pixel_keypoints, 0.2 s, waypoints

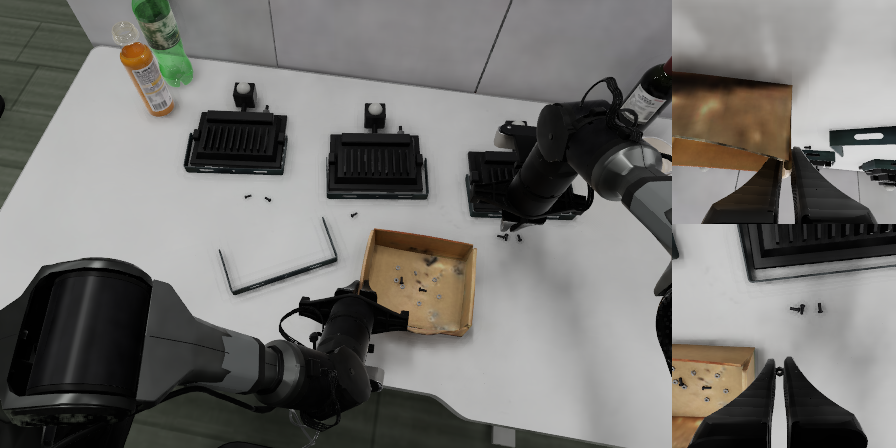R 253 -4 679, 1 43 90, 99 13 -7, 5. L 36 98 685, 18 -32 93, -98 -12 15, 6. Camera 705, 0 -45 -89

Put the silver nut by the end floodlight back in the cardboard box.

R660455473627516476640520476 L511665500516597499531601500
